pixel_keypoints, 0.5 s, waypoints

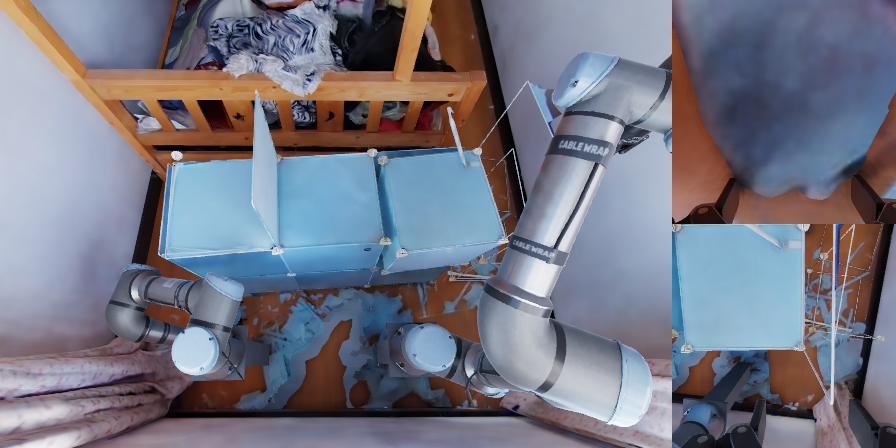R 529 -135 742, 0 37 93, 99 -12 5, 66. L -470 445 1742, 35 25 91, -30 -89 35, 88. Camera 1786, 0 -37 -93

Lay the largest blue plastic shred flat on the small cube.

R785355500722411499761405500 L392630497403617499407647499
